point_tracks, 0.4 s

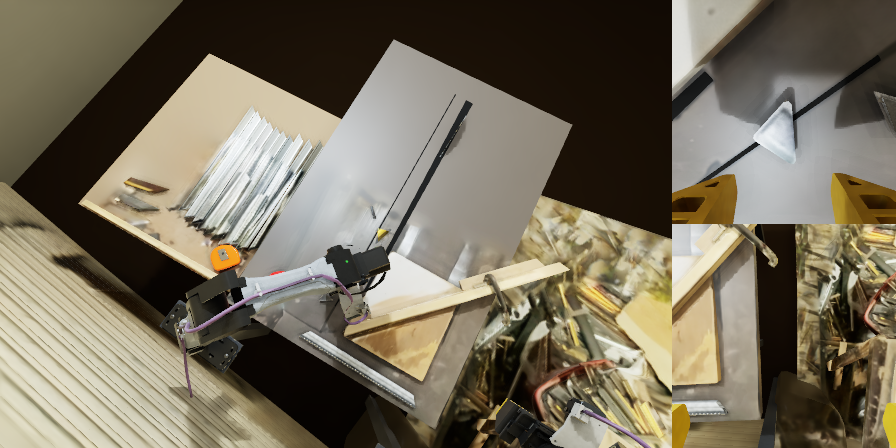R 352 348 650, 24 -13 96, 85 51 -14, 93. L 23 144 970, 4 23 97, -94 35 -4, 43. Camera 1017, 0 -25 -97
0: (563.0, 479.2, 0.534)
1: (509.3, 406.0, 0.658)
2: (569.8, 443.9, 0.642)
10: (343.6, 275.3, 0.853)
11: (333.3, 283.9, 0.969)
12: (356.1, 275.3, 0.971)

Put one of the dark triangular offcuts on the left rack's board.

0: (562.9, 479.3, 0.534)
1: (509.3, 406.0, 0.658)
2: (569.8, 444.0, 0.642)
10: (344.8, 276.7, 0.857)
11: (333.9, 285.0, 0.973)
12: (357.2, 276.7, 0.975)
